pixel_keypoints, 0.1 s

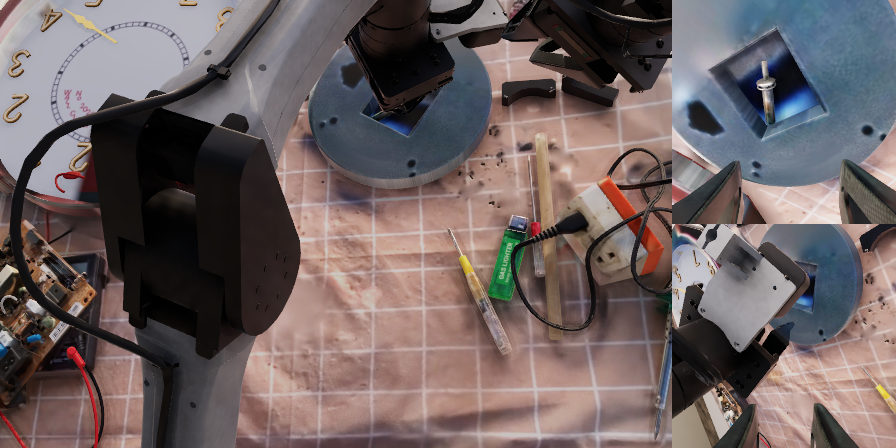R 143 -137 562, -39 2 92, 76 56 31, 27. L 55 -134 724, 7 28 96, 43 86 -29, 48. Camera 692, -21 -42 -88

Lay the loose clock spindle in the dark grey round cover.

R820149500670188499717255501 L558189500576338500542245501
